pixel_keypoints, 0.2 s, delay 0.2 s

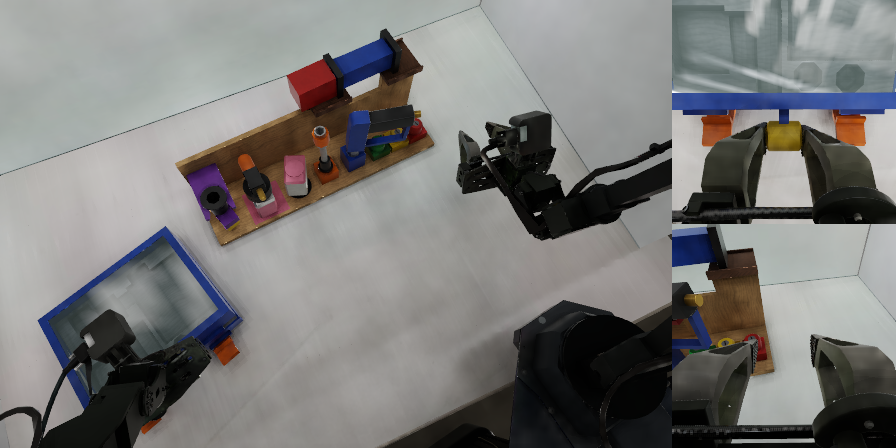R 235 -153 721, -26 -72 65, 96 -24 12, 43. L -242 231 646, -11 21 97, 75 -62 22, 28. Camera 763, -1 -35 -94

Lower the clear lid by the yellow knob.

R677434500622371500656358500 L321750519350726510340739520
